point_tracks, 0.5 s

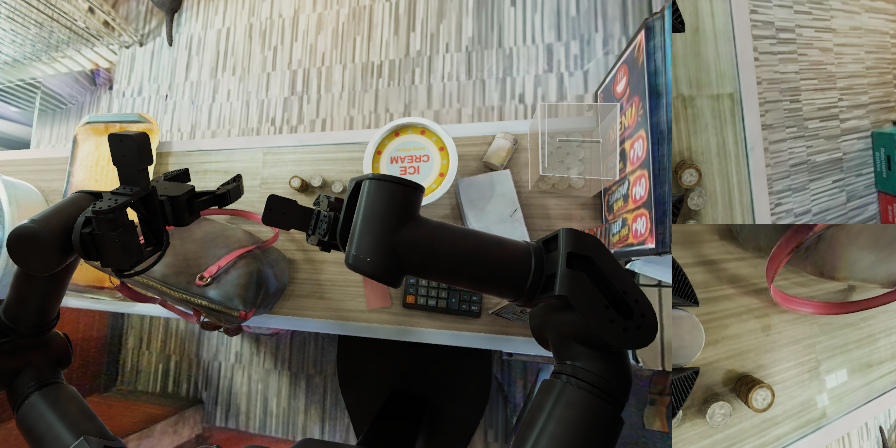R -39 -10 821, -27 -10 96, 26 -97 -3, 43. L -219 -90 761, 34 -44 83, 94 13 -31, 105. Camera 844, -30 -12 -95
0: (332.0, 224.9, 0.706)
1: (312.4, 234.2, 0.822)
2: (320.6, 203.6, 0.820)
10: (174.6, 200.8, 0.662)
11: (247.1, 178.4, 0.742)
12: (189.6, 172.3, 0.781)

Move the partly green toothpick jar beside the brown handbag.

0: (336.8, 228.2, 0.734)
1: (317.8, 235.6, 0.850)
2: (324.9, 209.3, 0.849)
